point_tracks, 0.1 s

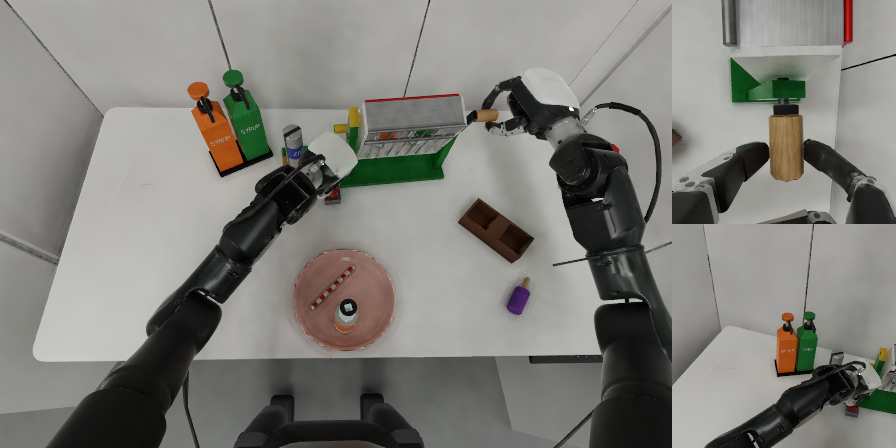R 291 -205 682, -32 9 94, -8 -99 7, 21, tips 6 129 182, 7 172 177, 0 118 110, -25 125 117, -49 124 113. L -15 -76 755, -18 32 93, 69 -63 35, 0, tips 1 145 180, 3 157 179, 10 119 114, 34 124 118, 58 125 113. Camera 717, 3 -40 -92
0: (542.0, 88.7, 0.568)
1: (489.0, 127.3, 0.680)
2: (486.8, 106.6, 0.683)
3: (0.006, 0.129, 0.182)
4: (0.007, 0.172, 0.177)
5: (0.000, 0.118, 0.110)
6: (-0.025, 0.125, 0.117)
7: (-0.049, 0.124, 0.113)
10: (339.7, 160.7, 0.643)
11: (332.3, 185.6, 0.758)
12: (325.7, 191.2, 0.751)
13: (0.001, 0.145, 0.180)
14: (0.003, 0.157, 0.179)
15: (0.010, 0.119, 0.114)
16: (0.034, 0.124, 0.118)
17: (0.058, 0.125, 0.113)

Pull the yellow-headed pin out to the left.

0: (541.7, 87.0, 0.567)
1: (488.1, 121.1, 0.680)
2: (486.9, 109.8, 0.681)
3: (0.006, 0.128, 0.182)
4: (0.008, 0.171, 0.177)
10: (339.8, 160.7, 0.643)
11: (332.4, 185.5, 0.758)
12: (325.8, 191.1, 0.751)
